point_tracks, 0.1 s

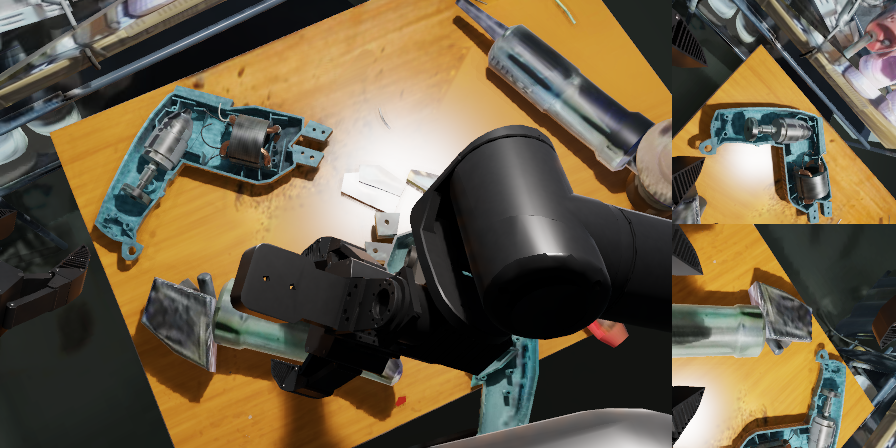R -42 86 780, -48 9 87, 23 -95 23, 86. L -278 14 807, 26 -35 90, 90 42 -10, 73. Camera 905, 0 -24 -97
0: (356.4, 316.6, 0.675)
1: (277.4, 371.9, 0.768)
2: (305.0, 262.1, 0.792)
10: (-34.3, 291.7, 0.699)
11: (89.8, 259.1, 0.802)
12: (6.1, 218.5, 0.812)

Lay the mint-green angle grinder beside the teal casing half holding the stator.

done
